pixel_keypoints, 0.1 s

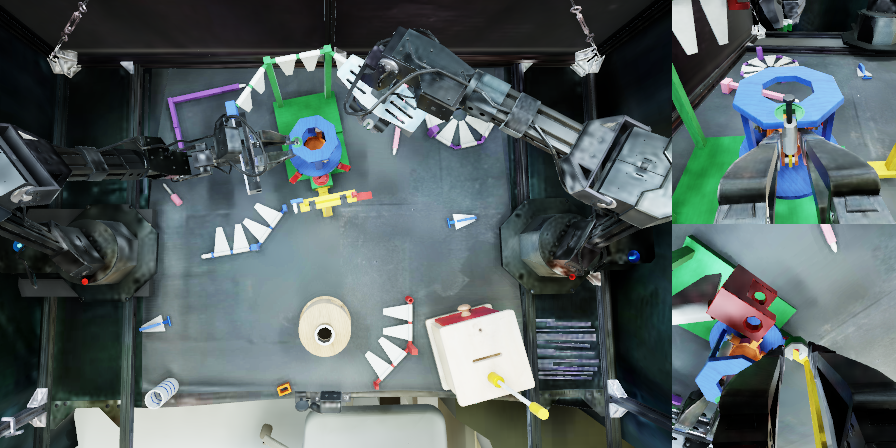R 60 -184 701, -7 12 99, 78 63 -3, 17. L -80 -152 757, 97 -19 17, 21 97 -8, 11. Camera 857, 2 -9 -100

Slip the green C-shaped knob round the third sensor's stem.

R535303486519342488527353489 L398399500460392501459377500
